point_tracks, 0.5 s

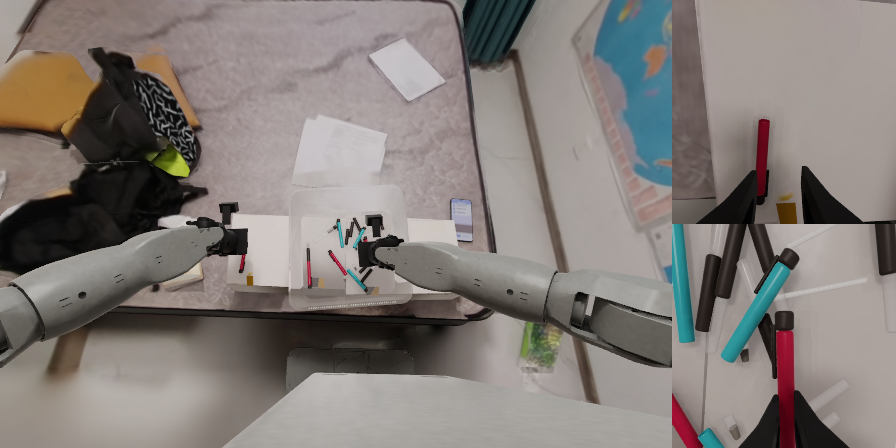R 96 86 969, -15 9 98, 99 -7 16, 9. L -268 59 934, 10 16 98, 99 -4 -10, 27. Base. Head 0 68. Camera 1094, 0 -37 -93
0: (380.7, 253.3, 0.851)
1: (364.2, 253.7, 0.967)
2: (373.7, 253.0, 0.971)
10: (222.2, 240.2, 0.816)
11: (248.9, 244.7, 0.932)
12: (232.9, 245.2, 0.936)
base: (0.000, 0.000, 0.000)
head: (0.000, 1.187)

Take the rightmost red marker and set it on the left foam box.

0: (387.0, 245.4, 0.795)
1: (359.3, 242.9, 0.900)
2: (365.7, 243.4, 0.908)
10: (216.3, 228.9, 0.731)
11: (255.8, 235.7, 0.836)
12: (237.8, 237.8, 0.851)
base: (0.000, 0.000, -0.001)
